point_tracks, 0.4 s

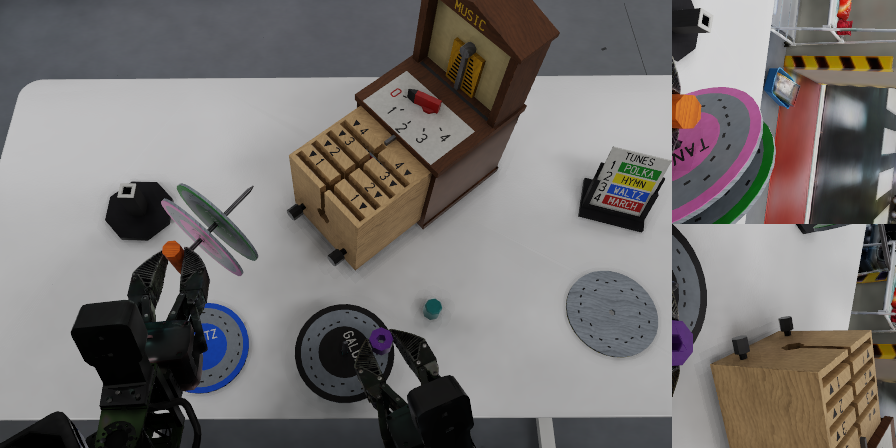R 56 144 740, -30 -52 80, 93 -34 13, 27. L -186 40 705, -6 -67 74, 99 -11 -2, 20. Camera 858, -1 -44 -90
0: (422.5, 419.3, 0.644)
1: (364.0, 349.6, 0.737)
2: (399.3, 335.6, 0.743)
10: (159.7, 342.2, 0.617)
11: (193.0, 256.3, 0.705)
12: (159.0, 259.9, 0.706)

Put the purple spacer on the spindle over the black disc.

0: (384.3, 419.2, 0.624)
1: (349.0, 338.0, 0.719)
2: (365.4, 334.1, 0.721)
10: (159.8, 342.2, 0.616)
11: (184.5, 257.2, 0.705)
12: (167.5, 259.0, 0.706)
